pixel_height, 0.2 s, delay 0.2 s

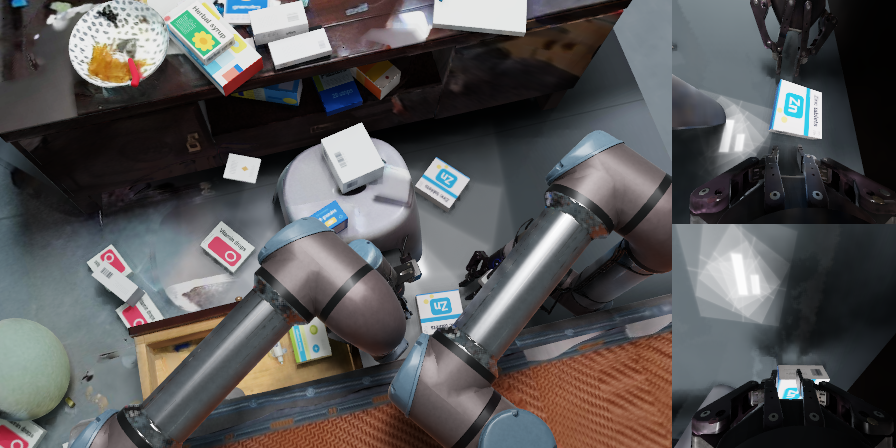R 328 1649 374, -51 82 -26, 29 -12 -95, 32. L 168 1648 330, 38 91 -18, 26 -29 -92, 32. Camera 1695, 0 95 32, 100 0 0

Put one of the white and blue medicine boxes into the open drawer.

R471299029490506491501 L406313031497504498499
